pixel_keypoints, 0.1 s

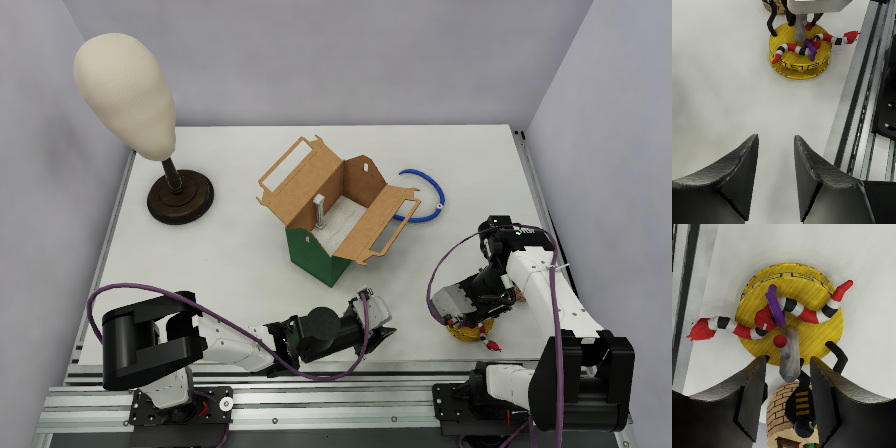R 300 177 919, -19 60 78, -45 -76 48, 37. L 106 199 871, 90 -21 39, 39 79 -48, 30. Camera 952, 1 -53 -85

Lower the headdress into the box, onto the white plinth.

R667581505647639506633609503 L499675500559666498546629502
